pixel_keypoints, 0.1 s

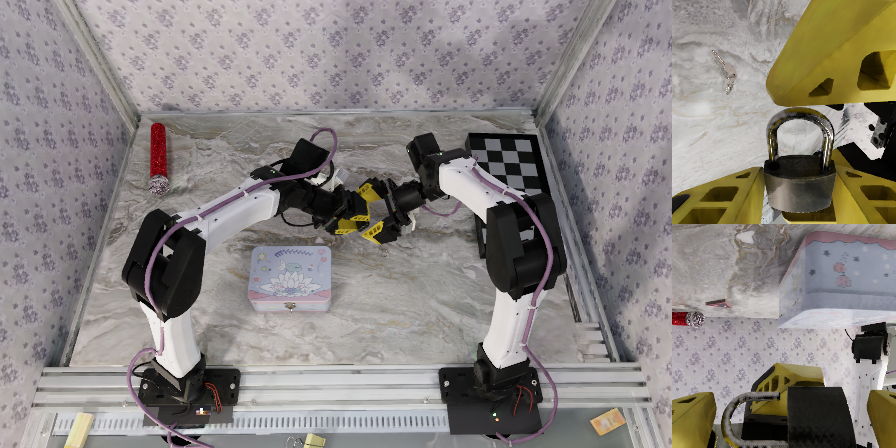R 58 -13 950, -86 40 32, 21 84 -50, 76. L 50 -6 939, 79 34 52, 61 -51 -60, 31. Camera 952, -1 -51 -86

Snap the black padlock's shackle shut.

R578456500522465498532518502 L478465500527492510521499490
